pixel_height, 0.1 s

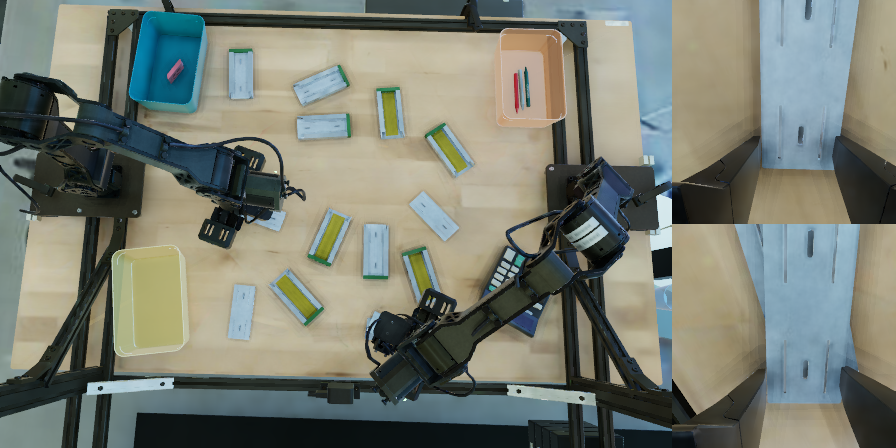R 155 985 -44, -1 100 1, 42 0 91, 38. L -184 990 217, 0 100 0, -34 0 -94, 38. Camera 1004, 1 98 18, 100 -1 0

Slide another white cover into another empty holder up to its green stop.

R416342024500502500489 L239206016500502500488
